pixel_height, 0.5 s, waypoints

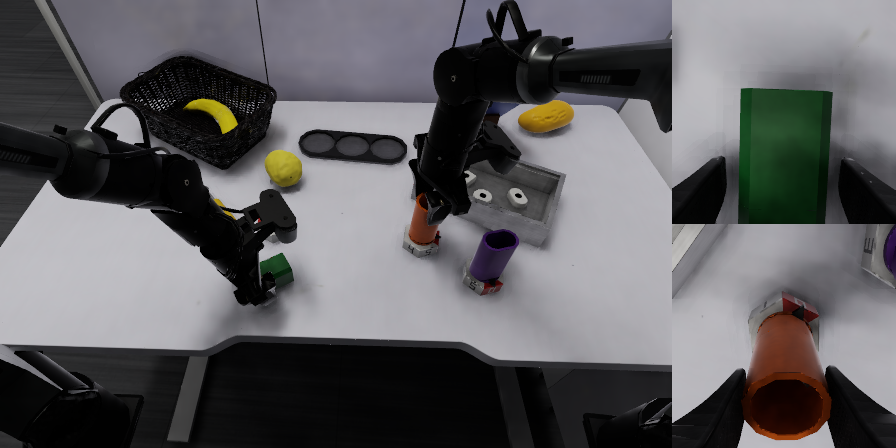R 138 443 396, -2 100 -1, 24 0 -97, 42. L -120 513 312, 22 97 12, 49 -1 -87, 62. Camera 536, -1 77 63, 100 1 0

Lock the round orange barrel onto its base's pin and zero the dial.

R430207090500500500518 L259279022500501500440
